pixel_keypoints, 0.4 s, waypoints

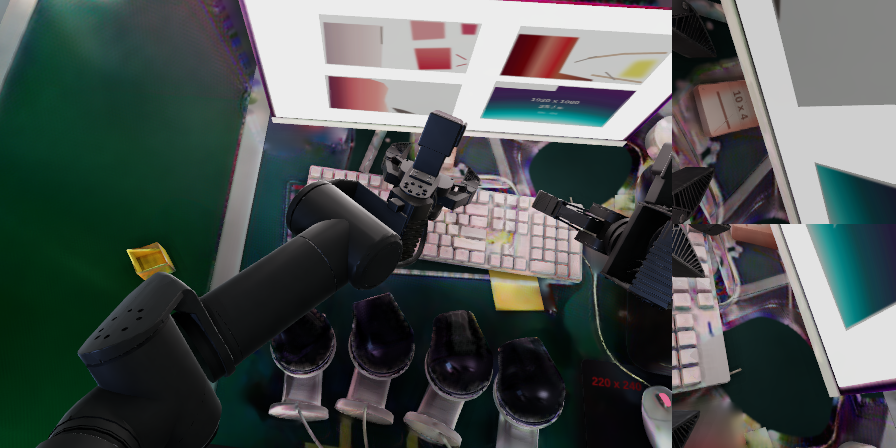R 346 -18 859, -9 -25 96, 92 36 18, 107. L 161 -101 916, 34 -41 85, 90 40 -16, 95. Camera 839, 0 -37 -93

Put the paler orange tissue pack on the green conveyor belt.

R776515500695458499769507500 L587432519634412518572376517
